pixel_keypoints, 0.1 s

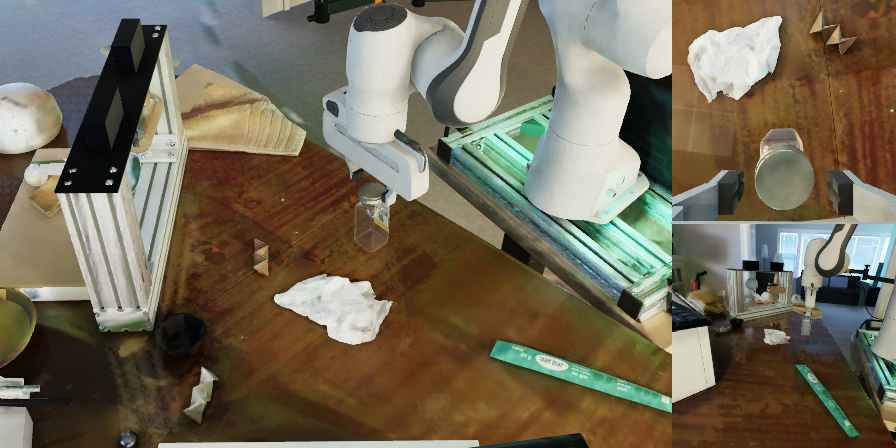R 57 -60 1168, 0 74 67, -64 -52 57, 59. Camera 855, 0 -74 -67

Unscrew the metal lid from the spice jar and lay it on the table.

R538352502552465503520430501
